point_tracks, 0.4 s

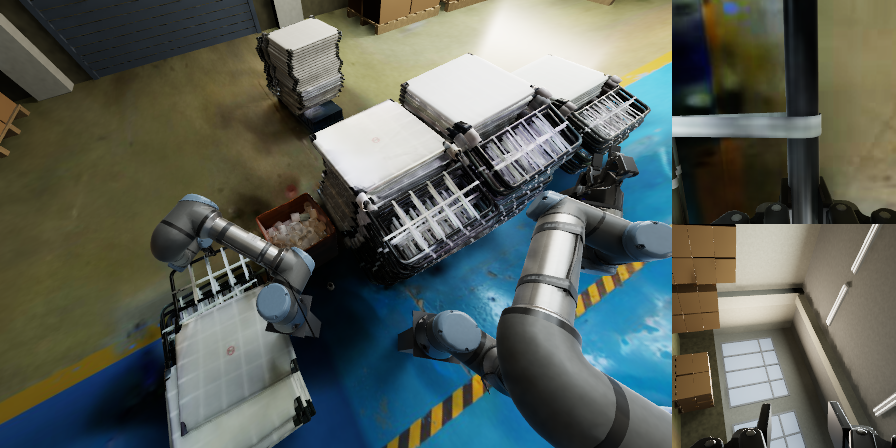R 721 -188 601, 29 -94 16, -12 -20 -97, 43. L -762 182 1402, 9 53 85, -42 -75 51, 19. Camera 1587, -8 -51 -86
0: (600.6, 195.2, 0.583)
1: (594.0, 159.4, 0.632)
2: (618.5, 147.6, 0.571)
10: (202.3, 244.6, 1.300)
11: (213.2, 250.7, 1.412)
12: (214.1, 255.8, 1.392)

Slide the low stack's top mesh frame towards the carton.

0: (600.5, 195.2, 0.583)
1: (593.9, 159.4, 0.632)
2: (618.4, 147.7, 0.571)
10: (207.9, 242.2, 1.340)
11: (218.3, 249.5, 1.447)
12: (218.7, 252.1, 1.437)
